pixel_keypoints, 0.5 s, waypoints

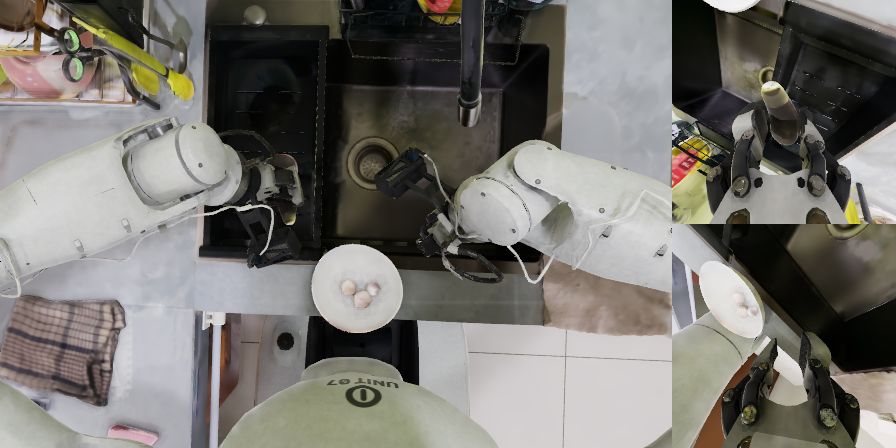R 144 22 754, -21 22 95, 74 -61 30, 30. L -82 -49 791, 42 9 90, -88 29 38, 38. Camera 1075, -6 -1 -100

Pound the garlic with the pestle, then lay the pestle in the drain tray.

R628495499580539498604506500 L413409583426392567436392593
